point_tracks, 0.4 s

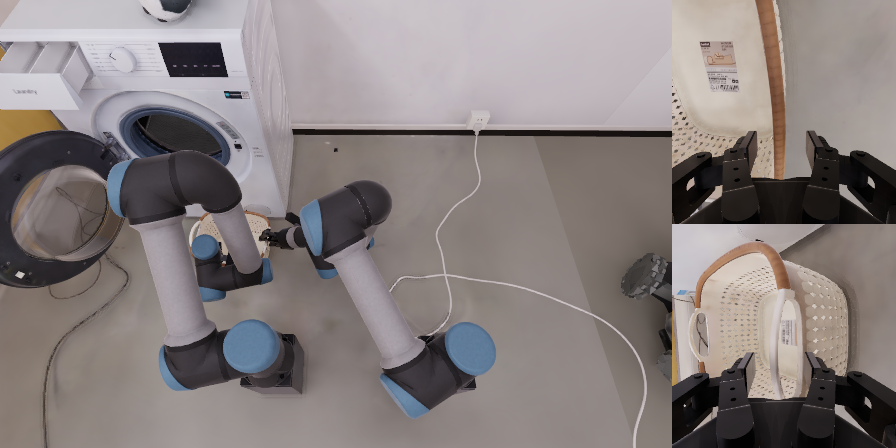R -258 64 1350, -73 11 67, 65 44 63, 43. L -442 148 1320, -20 29 94, -13 94 -32, 43. Camera 1373, -1 -48 -87
0: (287.9, 238.4, 1.269)
1: (261.2, 237.7, 1.331)
2: (273.9, 244.4, 1.370)
10: (211.9, 257.7, 1.207)
11: (214.0, 272.5, 1.310)
12: (218.0, 255.9, 1.330)

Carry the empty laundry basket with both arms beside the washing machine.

0: (286.9, 238.3, 1.274)
1: (260.4, 237.6, 1.336)
2: (273.1, 244.4, 1.375)
10: (212.4, 258.1, 1.214)
11: (214.4, 272.9, 1.316)
12: (218.4, 256.4, 1.336)
